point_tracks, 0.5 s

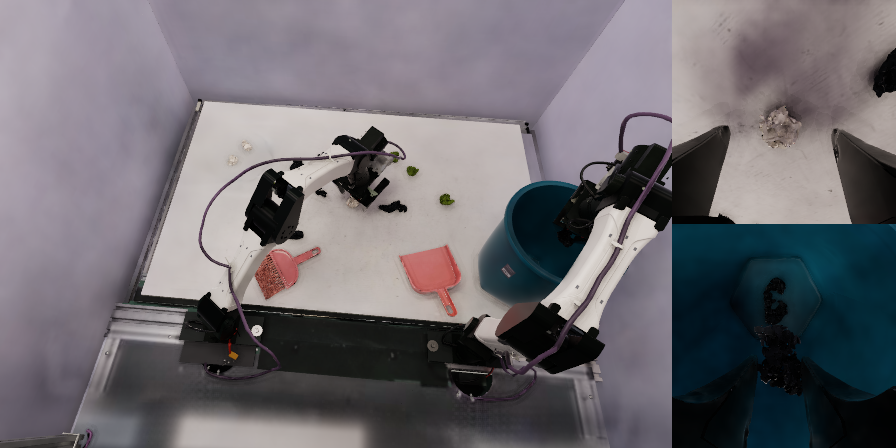R 488 15 759, 29 10 95, 79 54 -29, 32. L 56 -80 1078, 18 25 95, 74 60 -30, 83. Camera 947, 1 -46 -89
0: (590.1, 225.7, 0.645)
1: (556.4, 224.2, 0.766)
2: (580.7, 237.8, 0.751)
10: (348.7, 182.9, 0.964)
11: (367.9, 207.5, 1.063)
12: (342.0, 187.4, 1.094)

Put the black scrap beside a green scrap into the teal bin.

0: (587.6, 224.1, 0.656)
1: (553.1, 223.3, 0.778)
2: (575.6, 236.4, 0.764)
10: (348.0, 183.5, 0.963)
11: (366.8, 208.3, 1.062)
12: (340.5, 188.3, 1.092)
